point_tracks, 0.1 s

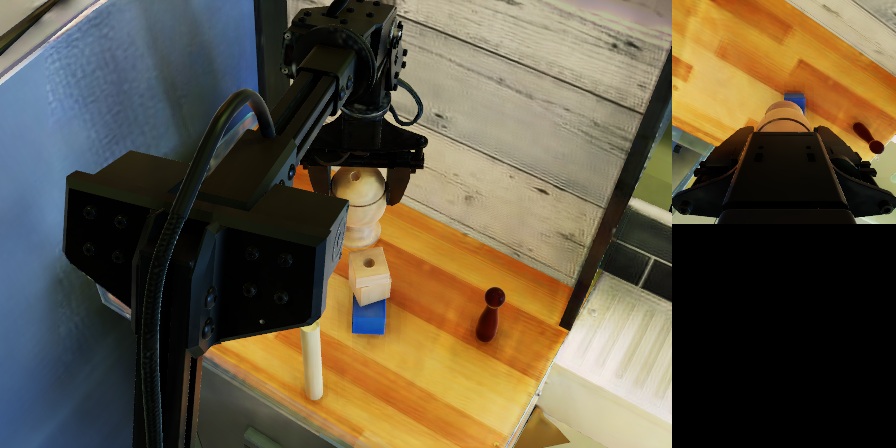R 18 -33 684, -1 60 80, 100 4 -1, 49. Camera 667, 0 -61 -79
0: (363.7, 74.5, 0.588)
1: (316.0, 182.5, 0.685)
2: (400.7, 185.4, 0.684)

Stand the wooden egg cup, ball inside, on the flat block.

0: (376.0, 80.6, 0.573)
1: (353.4, 188.7, 0.670)
2: (387.1, 189.9, 0.670)
